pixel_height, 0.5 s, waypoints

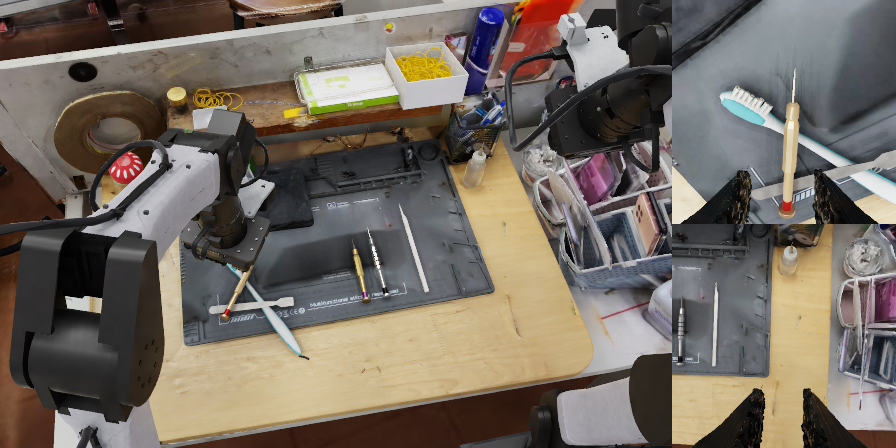R 256 518 447, -8 90 43, 98 0 20, 21. L -141 746 418, 1 100 5, 94 1 -33, 33. Camera 813, 0 84 54, 100 0 0

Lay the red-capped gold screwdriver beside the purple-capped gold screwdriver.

R570131310506499500499 L236269066493502502499
